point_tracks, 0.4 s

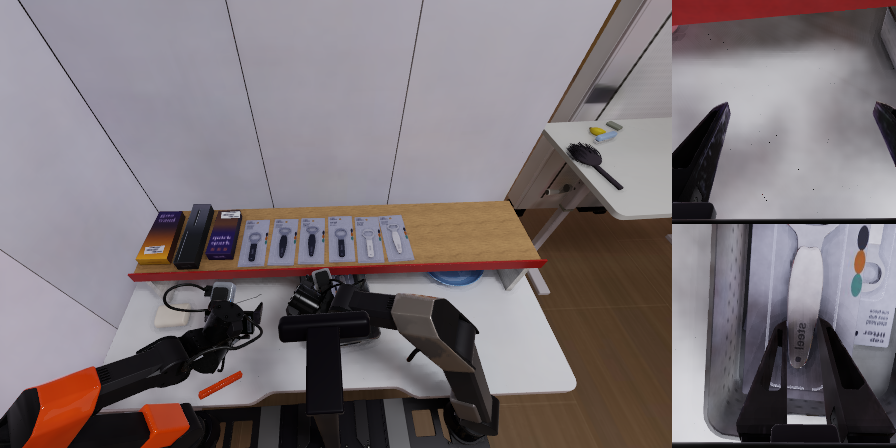R -20 221 799, -11 15 98, 96 -23 14, 18. L -231 197 753, 5 -25 97, 100 3 -4, 92. Camera 840, -1 -64 -77
0: (332.8, 315.5, 0.681)
1: (321.1, 311.1, 0.797)
2: (335.4, 307.0, 0.802)
10: (221.5, 333.7, 0.637)
11: (264.1, 305.8, 0.751)
12: (219.1, 303.8, 0.756)

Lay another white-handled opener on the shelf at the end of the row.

0: (354.1, 329.3, 0.649)
1: (342.3, 321.0, 0.766)
2: (350.0, 318.9, 0.768)
10: (221.5, 333.7, 0.637)
11: (264.4, 305.7, 0.751)
12: (218.9, 303.7, 0.756)
